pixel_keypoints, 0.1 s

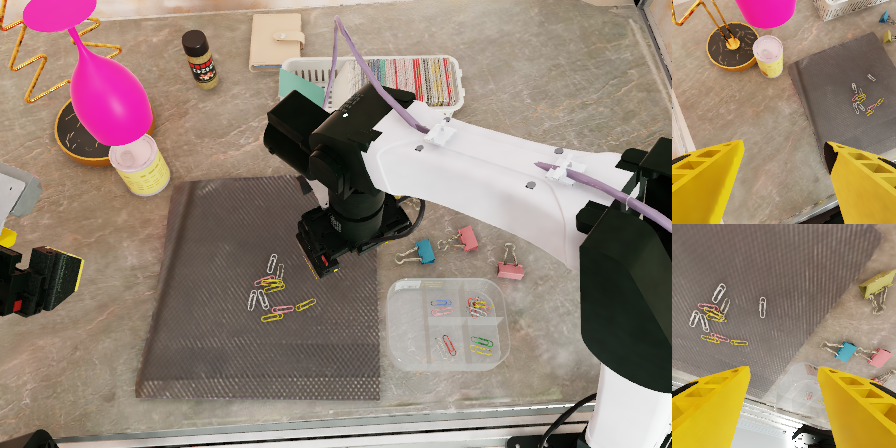R 21 31 674, 0 44 90, 87 -44 21, 66. L -322 30 591, 23 -11 97, 93 33 -18, 79. Camera 703, -1 -45 -89

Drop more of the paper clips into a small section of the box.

R458459532430549529500509524 L119573500244566499164518501
